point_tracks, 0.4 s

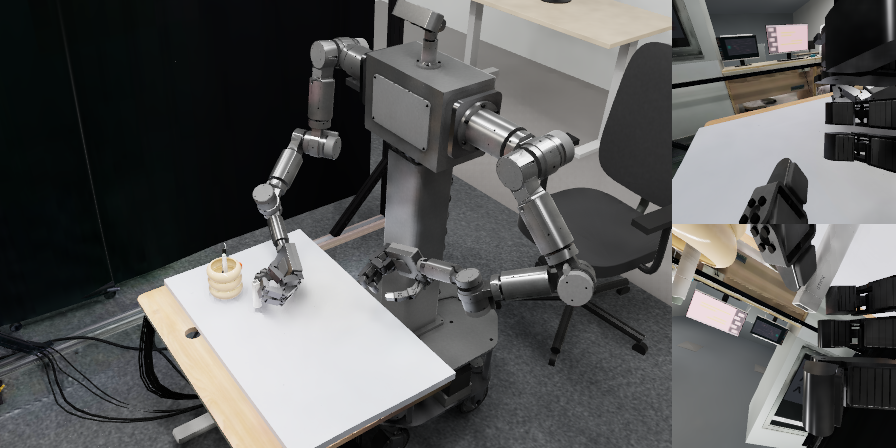R -226 181 1999, -87 27 -42, -49 -35 80, 17, tips -60 -76 128, -63 -103 127, -35 -108 116, -5 -90 64. L 114 185 1886, -56 82 -14, -76 -43 49, 30, tips -57 89 122, -59 122 118, -37 148 126, -11 105 32. Camera 1367, 0 -83 -56
0: (294.8, 274.1, 2.049)
1: (260.2, 289.5, 1.984)
2: (255.1, 284.1, 2.014)
3: (-0.060, -0.076, 0.128)
4: (-0.063, -0.103, 0.127)
5: (-0.035, -0.108, 0.116)
6: (-0.005, -0.090, 0.064)
10: (402.3, 255.6, 1.904)
11: (371.0, 287.6, 1.899)
12: (385.4, 296.4, 1.874)
13: (-0.057, 0.089, 0.122)
14: (-0.059, 0.122, 0.118)
15: (-0.037, 0.148, 0.126)
16: (-0.011, 0.105, 0.032)

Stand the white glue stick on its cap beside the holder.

0: (294.7, 275.1, 2.051)
1: (260.1, 290.5, 1.987)
2: (255.0, 285.1, 2.016)
3: (-0.061, -0.076, 0.128)
10: (402.3, 255.6, 1.904)
11: (370.9, 287.4, 1.899)
12: (385.6, 296.5, 1.874)
